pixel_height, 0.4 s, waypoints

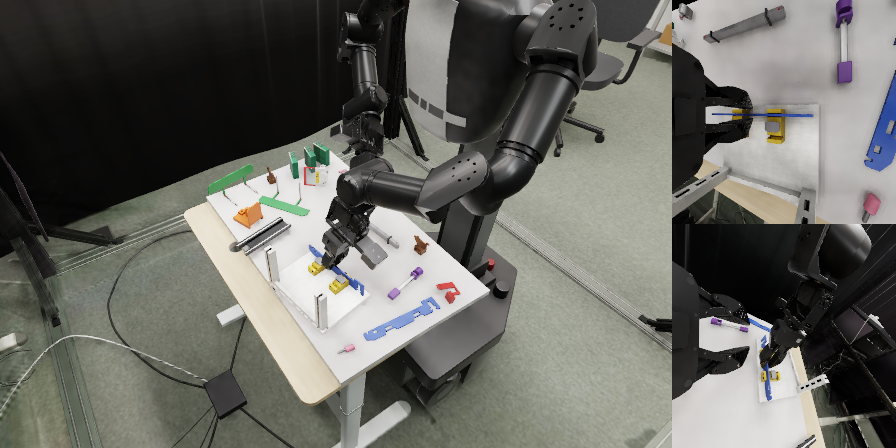R 71 802 864, -10 50 -86, -68 60 42, 41. L -10 928 788, -16 97 18, -73 1 -68, 16. Camera 964, 0 70 72, 100 0 0

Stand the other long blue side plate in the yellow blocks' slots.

R362213162500500500501 L343261076500500500501
